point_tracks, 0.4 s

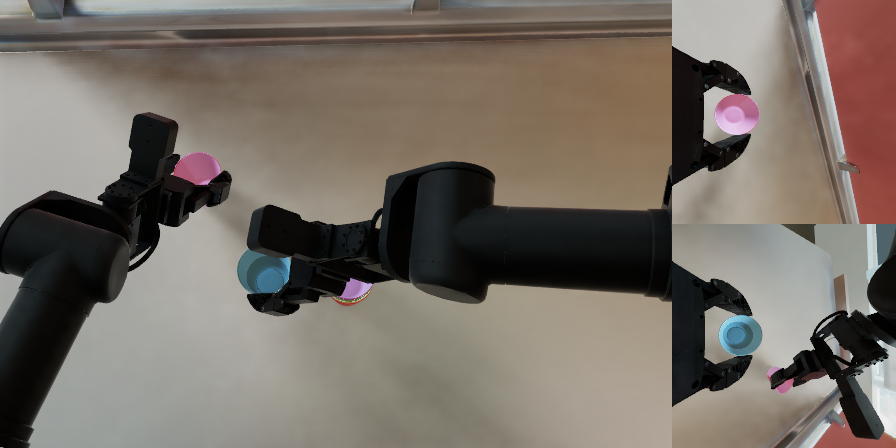R -104 63 844, -64 14 76, 14 -95 29, 75. L -216 -84 958, 22 -36 91, 94 32 -10, 75. Camera 971, 0 -29 -96
0: (314.2, 261.5, 0.753)
1: (255.3, 302.8, 0.830)
2: (267.2, 236.7, 0.857)
10: (163.7, 194.4, 0.849)
11: (227.4, 180.1, 0.953)
12: (172.3, 161.3, 0.962)

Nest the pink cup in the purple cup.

0: (316.7, 266.0, 0.811)
1: (265.8, 296.6, 0.892)
2: (268.0, 260.9, 0.908)
10: (161.8, 191.1, 0.820)
11: (215.7, 173.0, 0.926)
12: (183.6, 162.2, 0.932)
